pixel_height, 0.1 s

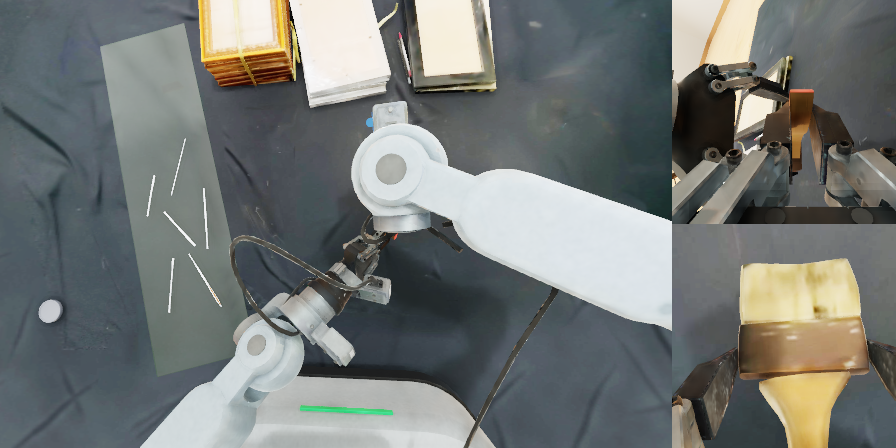R 94 551 147, 14 97 21, 99 -15 4, 80. L 87 497 54, 67 31 68, 16 83 -53, 11. Camera 701, -4 99 11, 100 4 0

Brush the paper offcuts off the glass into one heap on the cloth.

R389184153500499500521 L392225205500500500489
